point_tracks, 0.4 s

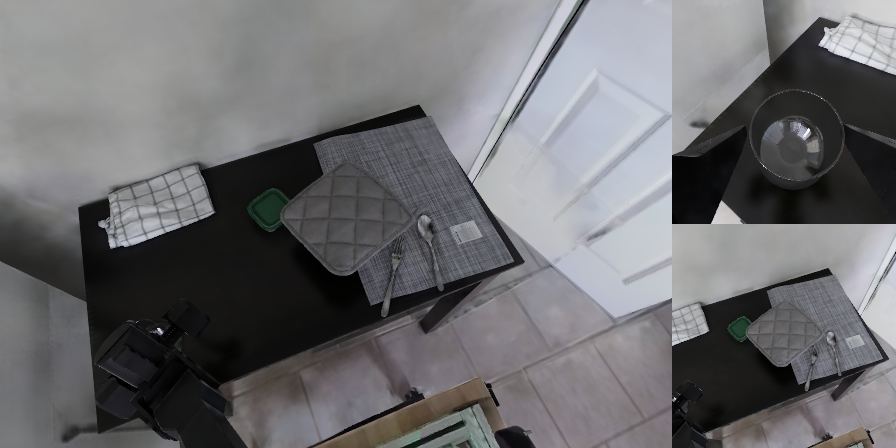R -330 206 656, -61 -7 79, 57 -73 38, 86. Camera 768, 0 -46 -89
0: (164.6, 367.7, 0.562)
1: (123.2, 369.0, 0.636)
2: (169.3, 317.2, 0.676)

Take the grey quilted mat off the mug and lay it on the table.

0: (168.7, 371.8, 0.556)
1: (126.8, 372.6, 0.631)
2: (171.1, 318.8, 0.668)
